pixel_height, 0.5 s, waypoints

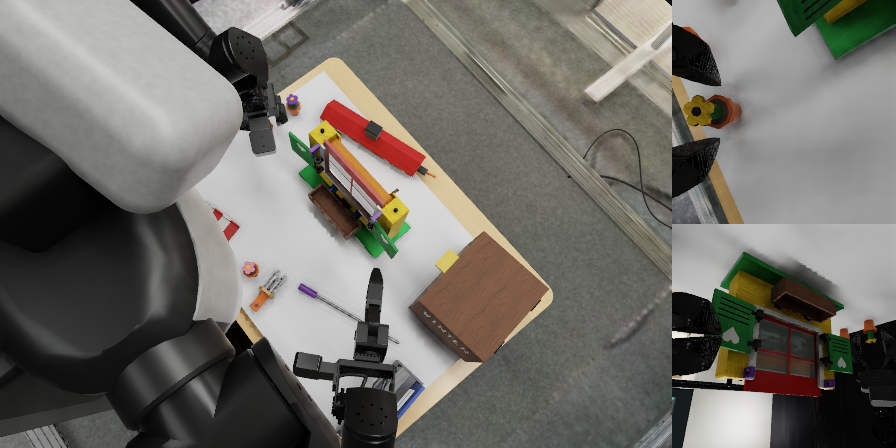R 76 970 150, 11 34 93, 4 -94 34, 0. L -167 1106 522, -2 100 9, -98 0 -20, 52. Camera 1142, 0 97 25, 100 0 0

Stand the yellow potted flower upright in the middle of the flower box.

R376274172 L265126033500499500491
